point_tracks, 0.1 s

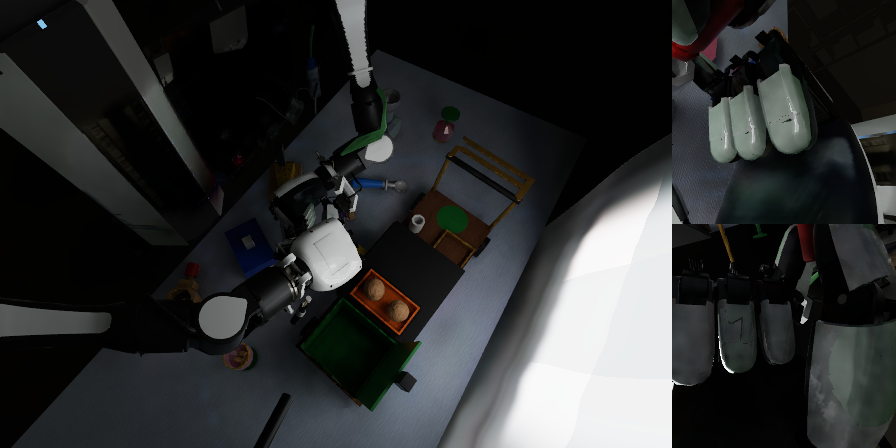R -46 28 618, -32 -53 79, -93 33 -15, 15, tips 40 88 65, 40 48 70, 23 74 8, 39 72 -5, 53 72 -17. L -47 58 675, 7 93 35, -99 9 -4, 29, tips 30 -100 71, 31 -45 74, 19 -74 9, 32 -73 -5, 47 -73 -20. Camera 717, 0 -41 -91
0: (330.7, 286.5, 0.523)
1: (319.0, 236.8, 0.620)
2: (299.9, 243.7, 0.615)
3: (0.040, 0.088, 0.065)
4: (0.040, 0.048, 0.070)
5: (0.023, 0.074, 0.008)
6: (0.039, 0.072, -0.005)
7: (0.053, 0.072, -0.017)
10: (304.6, 193.4, 0.633)
11: (298.1, 255.9, 0.674)
12: (324.2, 253.4, 0.676)
13: (0.030, -0.100, 0.071)
14: (0.031, -0.045, 0.074)
15: (0.019, -0.074, 0.009)
16: (0.032, -0.073, -0.005)
17: (0.047, -0.073, -0.020)

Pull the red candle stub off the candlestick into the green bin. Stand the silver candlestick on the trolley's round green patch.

0: (312.5, 300.4, 0.517)
1: (306.9, 247.9, 0.614)
2: (295.6, 251.0, 0.613)
10: (302.6, 185.5, 0.608)
11: (304.3, 250.0, 0.650)
12: (315.3, 248.9, 0.651)
